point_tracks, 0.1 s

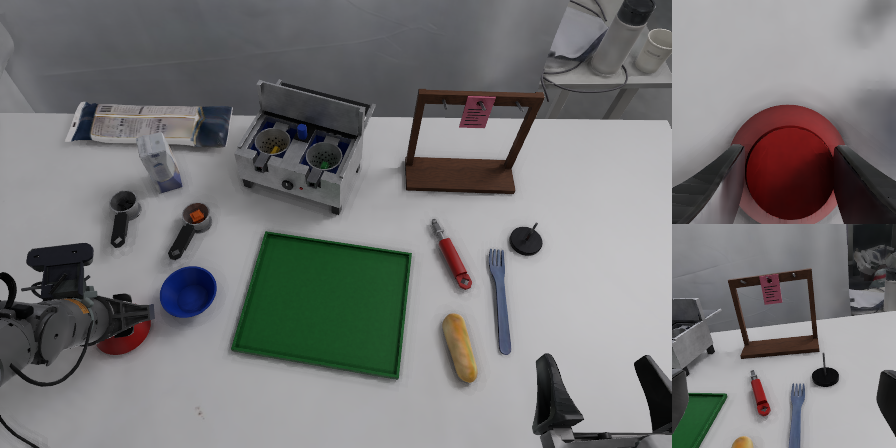R 268 148 515, -5 -78 63, 99 6 16, 105. L -320 129 717, -5 10 99, 99 -11 6, 45. Camera 722, 0 -54 -84
0: (651.6, 501.3, 0.439)
1: (542.5, 368.5, 0.505)
2: (653.5, 370.1, 0.524)
10: (70.6, 322.2, 0.597)
11: (133.8, 311.9, 0.719)
12: (87.3, 317.4, 0.715)

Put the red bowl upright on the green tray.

0: (640.7, 479.4, 0.439)
1: (526.9, 353.9, 0.505)
2: (607.8, 373.9, 0.556)
10: (56.2, 335.0, 0.555)
11: (127.9, 330.5, 0.672)
12: (89.4, 342.6, 0.671)
